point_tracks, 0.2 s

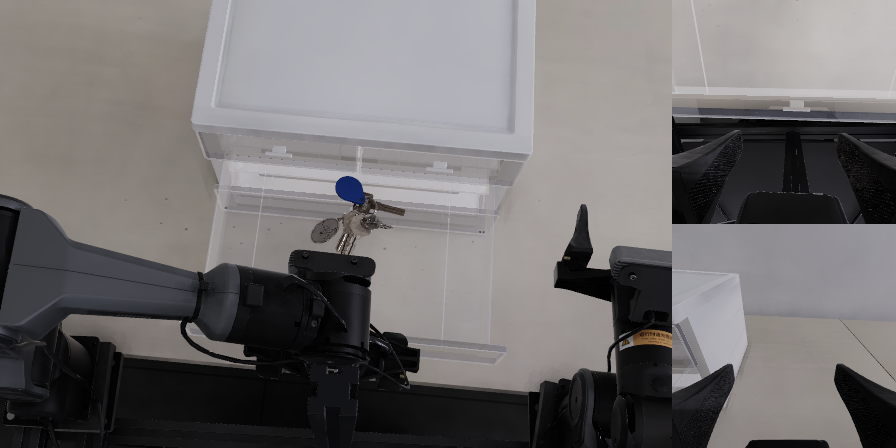R 306 0 835, 13 -82 56, 99 9 -10, 99. L -4 142 837, -1 32 95, 99 10 -3, 90. Camera 978, 0 -34 -94
0: (645.3, 328.6, 0.768)
1: (576.5, 218.4, 0.841)
2: (696.6, 229.3, 0.829)
10: (332.8, 341.7, 0.724)
11: (386.0, 368.2, 0.836)
12: (279.0, 357.1, 0.839)

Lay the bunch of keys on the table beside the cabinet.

10: (301.9, 328.1, 0.704)
11: (383.2, 356.5, 0.804)
12: (274.8, 350.2, 0.826)
